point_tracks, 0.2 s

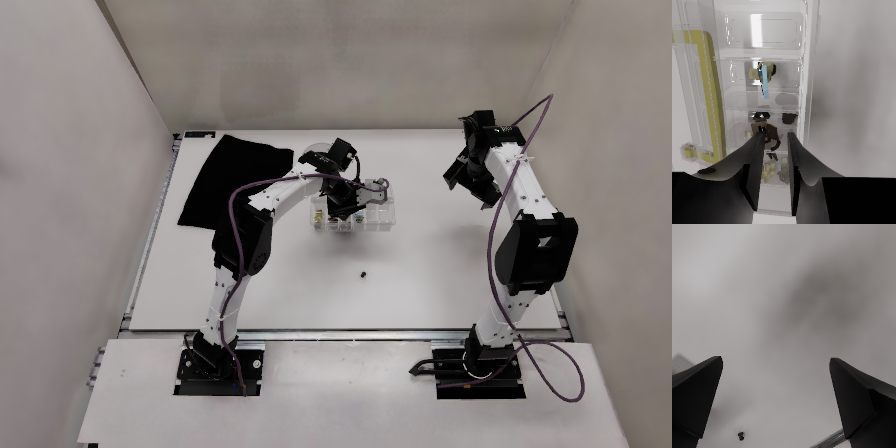R 344 -78 969, 30 23 93, 71 59 -38, 86. L 29 -36 1053, 47 37 80, 0 91 -42, 20. Camera 954, -1 -52 -85
0: (471.2, 178.0, 0.857)
1: (452.4, 182.6, 0.988)
2: (487.3, 205.6, 0.949)
10: (325.0, 192.5, 0.957)
11: (346.4, 217.5, 1.045)
12: (346.2, 204.8, 1.061)

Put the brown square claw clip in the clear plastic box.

0: (471.2, 178.0, 0.857)
1: (452.5, 182.6, 0.988)
2: (487.3, 205.6, 0.948)
10: (325.8, 194.8, 0.970)
11: (347.5, 218.5, 1.057)
12: (347.5, 208.1, 1.071)
